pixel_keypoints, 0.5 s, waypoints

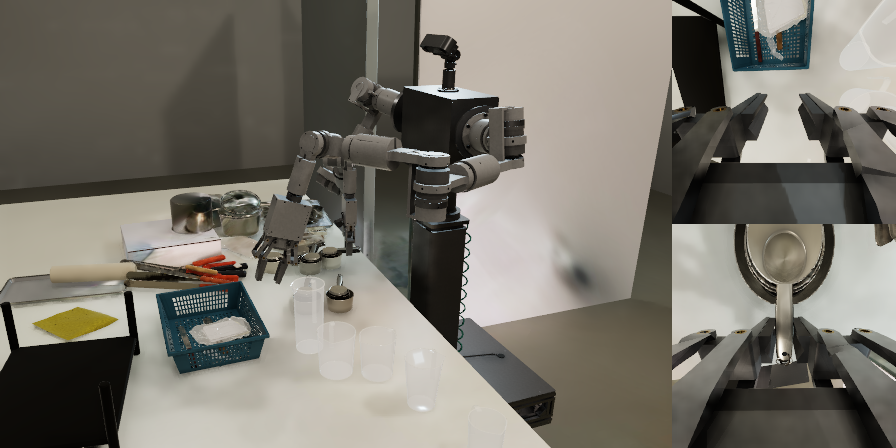R 46 95 2187, -1 94 35, -15 -34 93, 18. L -166 128 1456, -32 91 27, 89 19 42, 37. Camera 900, 0 -94 -34

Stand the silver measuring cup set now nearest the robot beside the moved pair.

R515485497515532501513530493 L447511502445580503422574501
